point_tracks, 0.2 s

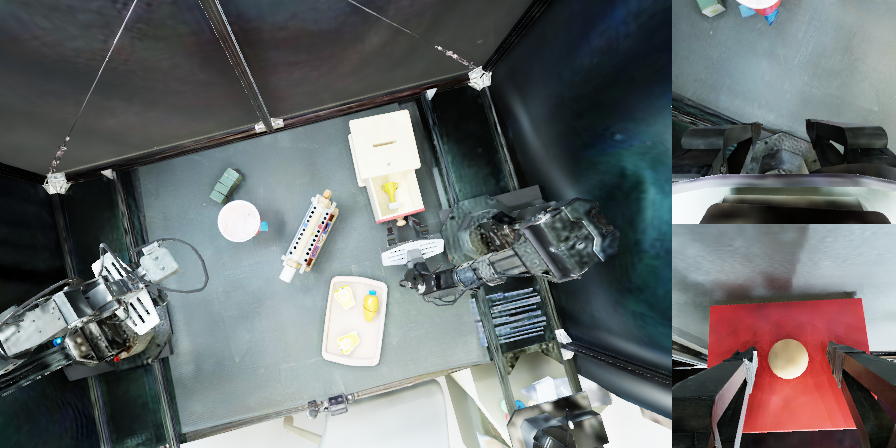R 166 -2 957, -16 -62 76, -97 22 -2, 43. L -361 126 740, 8 3 100, 61 79 -7, 39. Camera 1002, 0 -9 -100
0: (415.4, 255.5, 0.865)
1: (412.2, 220.7, 0.957)
2: (388.5, 226.1, 0.956)
10: (114.9, 297.6, 0.620)
11: (163.9, 299.3, 0.738)
12: (146.8, 275.5, 0.742)

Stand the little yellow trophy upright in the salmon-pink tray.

0: (417.7, 257.4, 0.857)
1: (414.1, 222.3, 0.950)
2: (389.9, 228.0, 0.949)
10: (114.9, 297.7, 0.620)
11: (163.9, 299.4, 0.738)
12: (146.7, 275.4, 0.742)
